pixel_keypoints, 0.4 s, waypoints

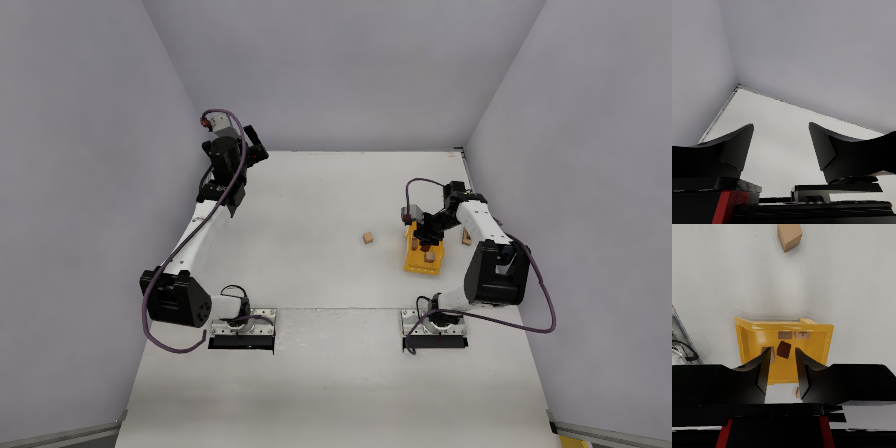R 299 48 971, -48 33 81, 13 -89 44, 40. L -276 -226 844, -18 -75 64, 95 -31 -9, 92. Camera 967, 0 -49 -87

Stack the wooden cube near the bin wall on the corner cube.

R607518574579541565580522559 L407425500426378500391397500
